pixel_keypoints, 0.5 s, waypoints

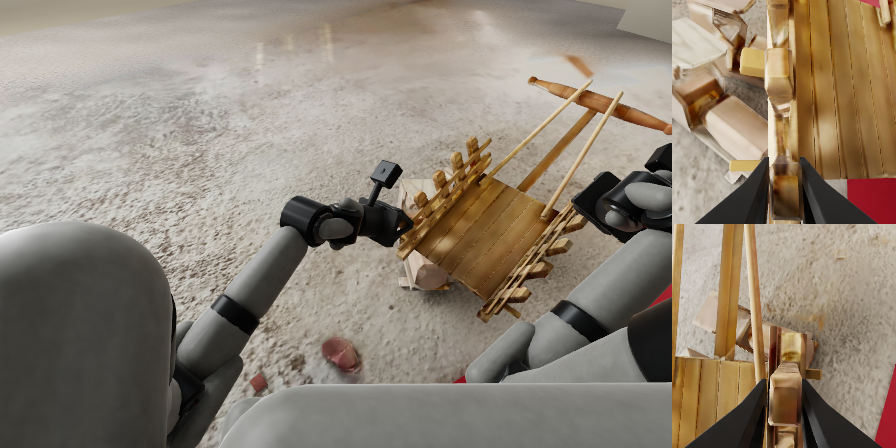R 454 -37 593, 27 -14 95, 73 67 -12, 21. L 137 -2 660, 78 4 63, 58 33 -74, 18. Base. Camera 770, 0 -69 -72

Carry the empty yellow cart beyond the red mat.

R790479499748463497758475501 L525494500573502511565496490 B501498513
